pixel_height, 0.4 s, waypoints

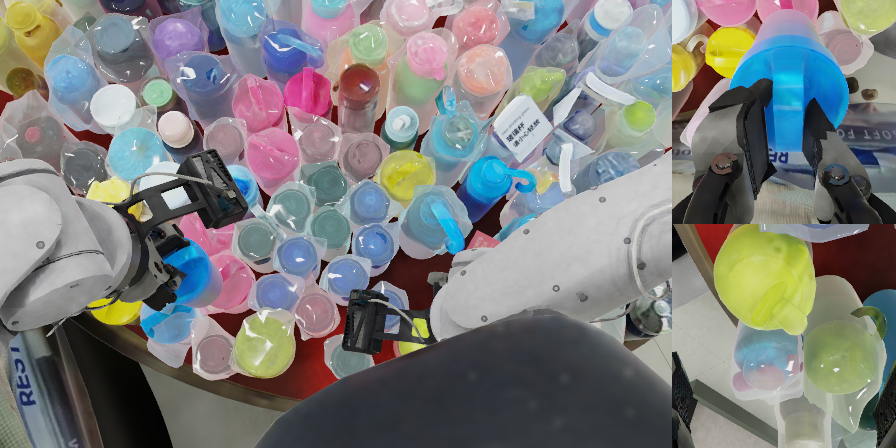R 131 857 54, -1 100 0, 15 0 99, 107. L -172 714 108, 15 98 9, 52 0 -85, 14. Camera 1049, 0 98 21, 100 0 0

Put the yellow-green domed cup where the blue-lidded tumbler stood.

R435340185499499499501 L166268333500500500486
